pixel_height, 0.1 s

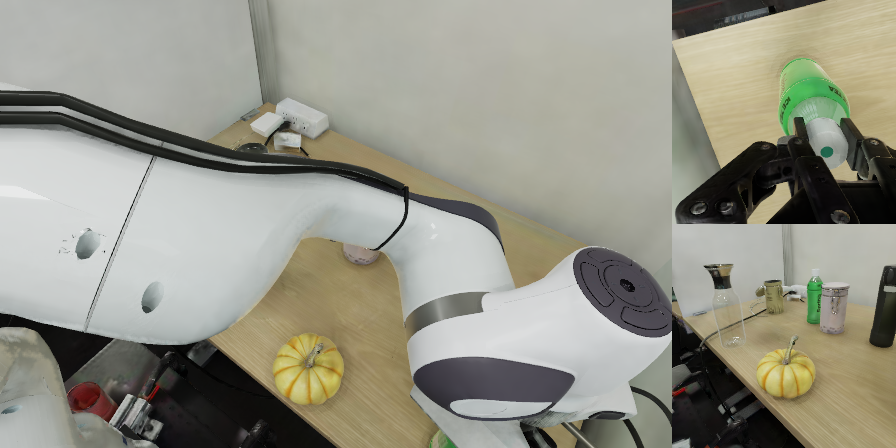R 191 572 148, 0 100 0, -63 0 78, 30. Camera 779, 0 75 66, 100 0 0

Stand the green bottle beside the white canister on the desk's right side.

R479425202500500500470
